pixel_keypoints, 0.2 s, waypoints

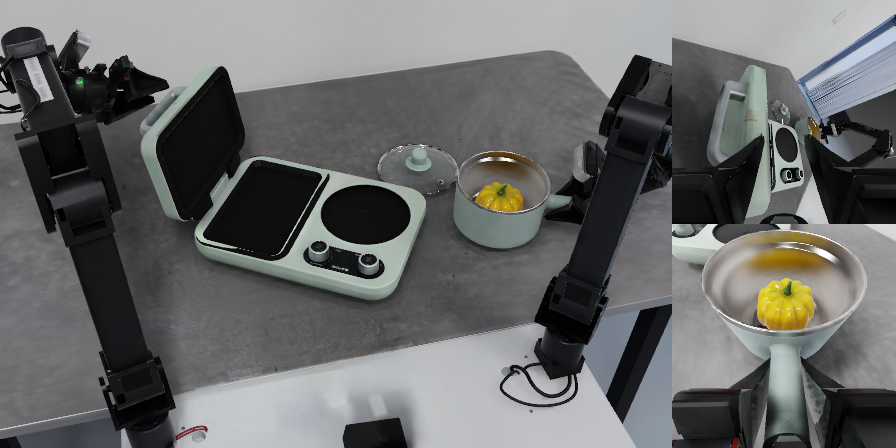R 378 -24 1360, -73 34 59, 23 -70 68, 28. L -281 -202 1197, 76 -11 64, 58 -33 -74, 45. Camera 963, 0 -73 -68

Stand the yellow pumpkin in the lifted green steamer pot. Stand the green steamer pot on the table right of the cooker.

R776456506711501510712489496 L228314513310285508296321511
